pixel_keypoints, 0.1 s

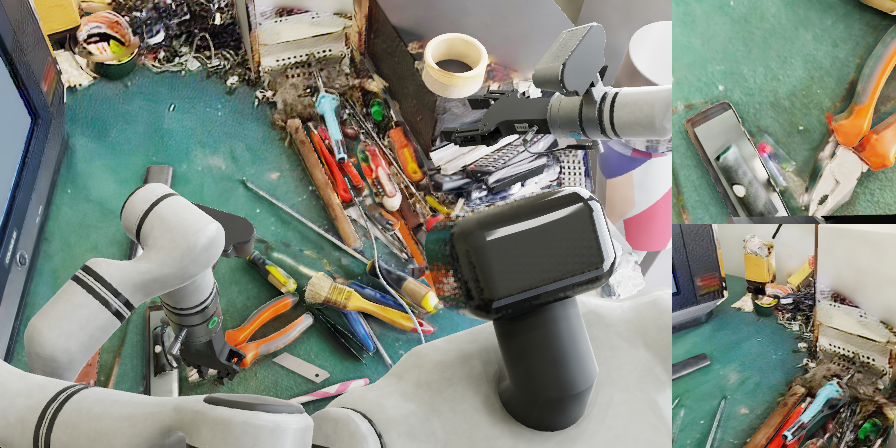R 172 -140 1026, -68 -8 73, 57 -68 46, 62. L -152 183 964, 0 56 83, 95 26 -18, 20. Camera 956, 0 -56 -83

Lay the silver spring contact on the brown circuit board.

R708339500613374499645314501 L335638505364710505340697503
